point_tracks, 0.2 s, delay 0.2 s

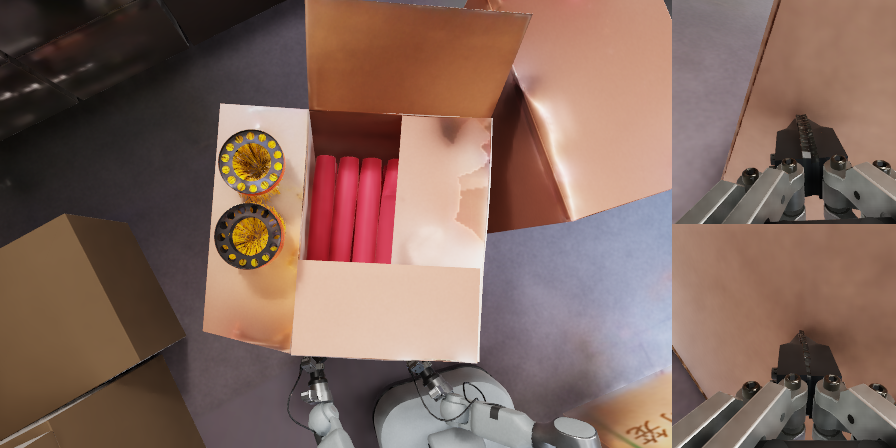R 244 416 1390, -48 -70 52, 70 -67 -25, 0. L -91 398 1382, -16 -83 54, 85 -39 -35, 0. Camera 1794, 0 -8 -100
0: (420.6, 363.9, 1.327)
1: (399.3, 336.7, 1.392)
2: (403.2, 333.5, 1.387)
10: (315.7, 364.2, 1.317)
11: (313.7, 330.2, 1.378)
12: (309.2, 331.7, 1.385)

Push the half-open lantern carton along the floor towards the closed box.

0: (420.2, 365.5, 1.331)
1: (398.7, 338.4, 1.396)
2: (402.7, 335.2, 1.391)
10: (316.4, 365.4, 1.322)
11: (314.6, 331.4, 1.383)
12: (310.1, 332.9, 1.390)
